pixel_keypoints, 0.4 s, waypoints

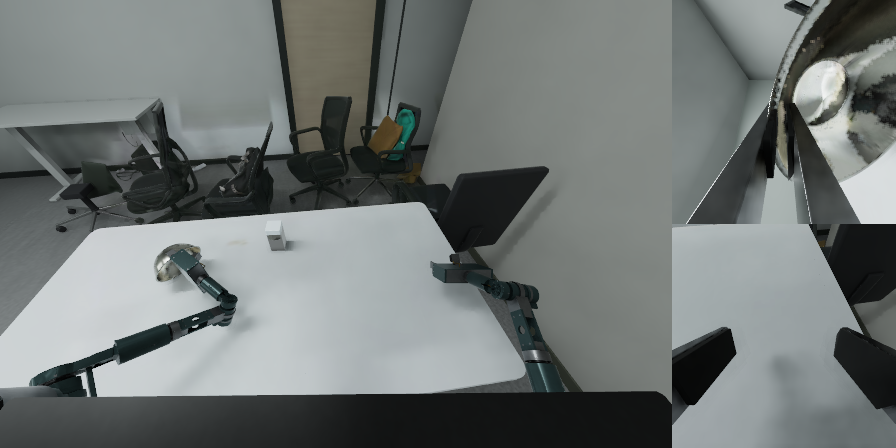R 406 154 857, -2 -4 100, 100 0 2, 80. L -561 106 785, -83 -46 31, -8 66 75, 6. Base. Camera 775, 0 -71 -70

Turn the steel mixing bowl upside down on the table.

R626574500594561500620561500 L368583486351564508344554498 B500500500
